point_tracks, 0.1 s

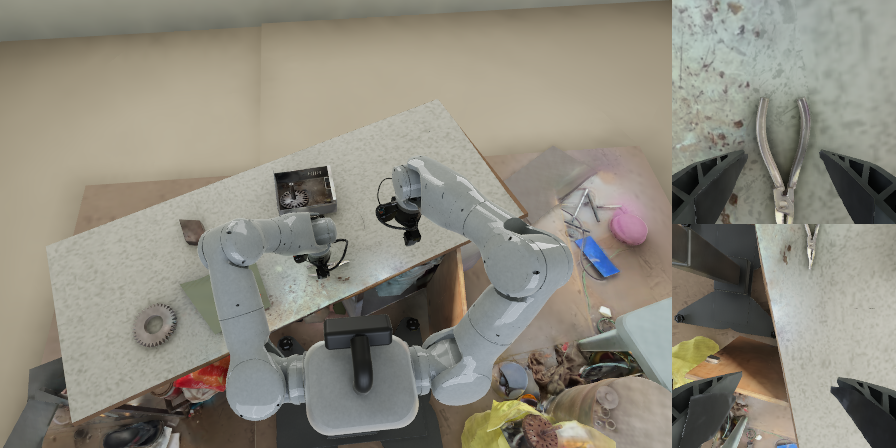R 192 14 1118, 2 46 89, -23 -86 45, 78. L -51 142 1342, 1 46 89, -25 -86 44, 60. Camera 1282, -1 -46 -89
0: (410.8, 207.8, 1.012)
1: (409.7, 244.4, 1.096)
2: (399.1, 214.1, 1.140)
10: (319.1, 252.3, 1.235)
11: (318.1, 255.7, 1.360)
12: (323.5, 277.2, 1.324)

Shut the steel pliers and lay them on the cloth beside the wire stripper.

0: (410.8, 207.8, 1.012)
1: (409.8, 244.5, 1.096)
2: (399.1, 213.9, 1.141)
10: (319.4, 252.2, 1.238)
11: (318.4, 255.4, 1.362)
12: (323.8, 277.1, 1.326)
